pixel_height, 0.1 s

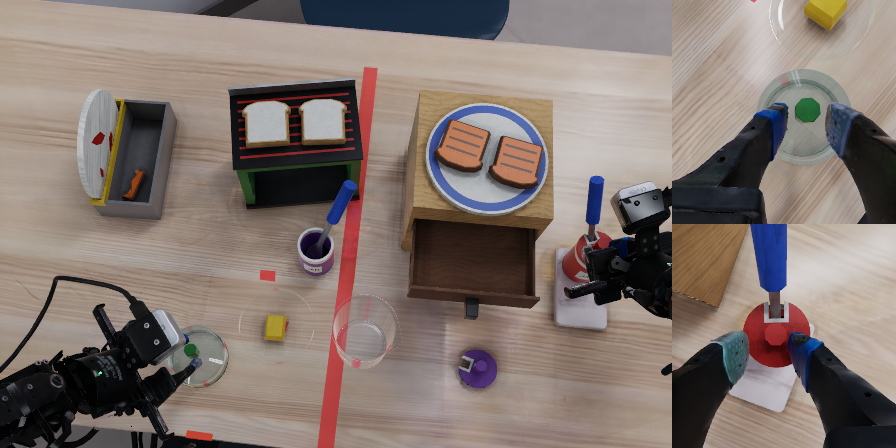R 310 802 261, -17 82 55, 96 1 28, 25. L -173 843 149, 59 71 38, 54 0 -84, 24. Camera 899, 0 94 34, 100 0 0

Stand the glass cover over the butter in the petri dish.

R613261123505503501501 L189350056500500500476
